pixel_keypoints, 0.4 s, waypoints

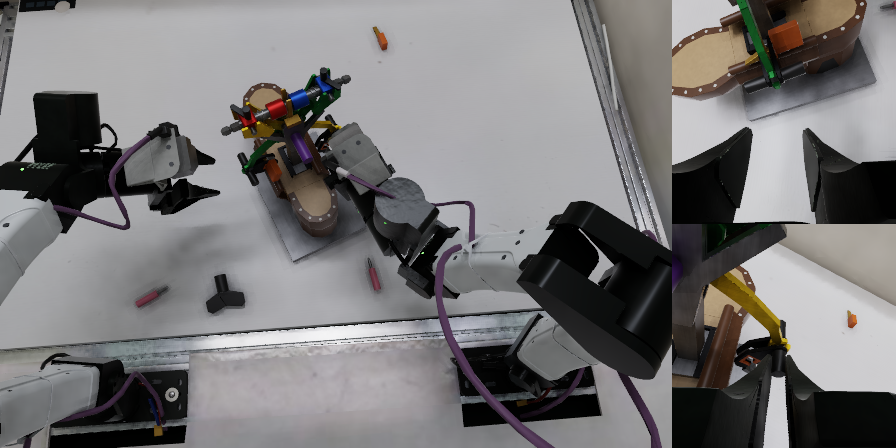R 8 -125 751, -46 -83 33, 84 -52 -13, 11. L -181 -70 724, 86 -11 51, 20 97 -12, 44. Camera 804, -1 -33 -94

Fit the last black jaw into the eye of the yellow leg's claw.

R547473502503378498514370506 L286436500379457500372398499
